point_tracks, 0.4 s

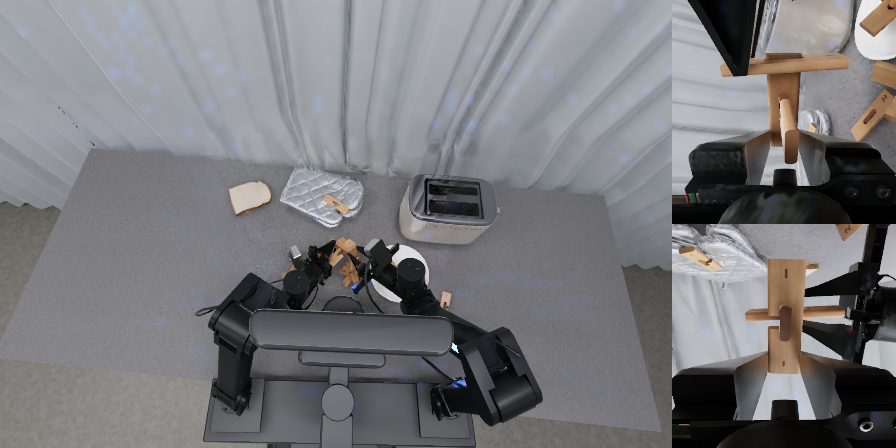R 50 76 885, -71 -46 53, -69 61 -39, 27. L -7 64 941, 53 -67 51, 7 64 77, 27. Camera 1054, 1 -39 -92
0: (390.8, 277.4, 0.822)
1: (360.6, 247.1, 0.895)
2: (348.8, 258.4, 0.876)
10: (309.0, 279.0, 0.880)
11: (334.1, 251.5, 0.959)
12: (332.8, 241.8, 0.924)

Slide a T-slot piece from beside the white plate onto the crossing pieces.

0: (389.5, 278.2, 0.827)
1: (358.4, 247.7, 0.894)
2: (349.4, 256.1, 0.880)
10: (309.1, 279.3, 0.881)
11: (333.8, 250.7, 0.956)
12: (332.9, 243.4, 0.929)
